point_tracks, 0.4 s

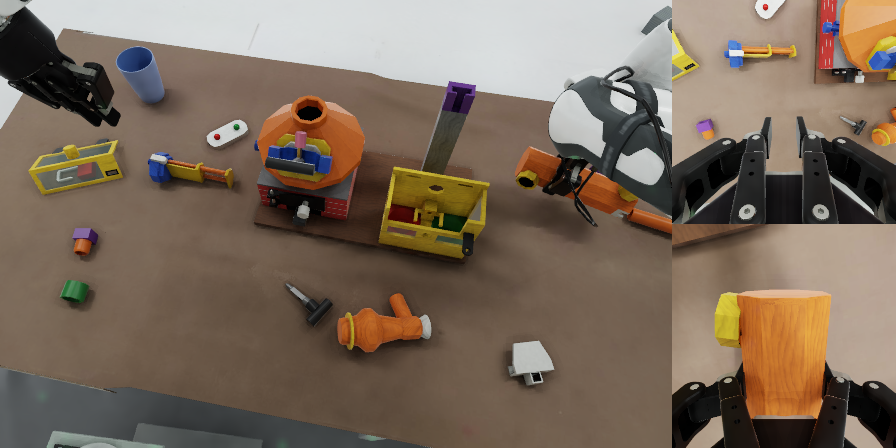R 411 -88 814, -4 39 92, 42 -83 37, 59. L -321 -148 592, 24 38 89, 95 8 -29, 26. Camera 763, 1 -46 -89
0: (590.2, 141.5, 0.704)
1: (548.3, 194.2, 0.799)
2: (558.2, 161.3, 0.828)
10: (25.2, 51.9, 0.485)
11: (116.0, 116.4, 0.585)
12: (89.1, 116.0, 0.599)

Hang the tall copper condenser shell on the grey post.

0: (604.2, 130.6, 0.634)
1: (563.7, 175.6, 0.743)
2: (564.1, 155.2, 0.755)
10: (25.2, 51.8, 0.485)
11: (115.9, 116.2, 0.585)
12: (89.0, 115.8, 0.599)
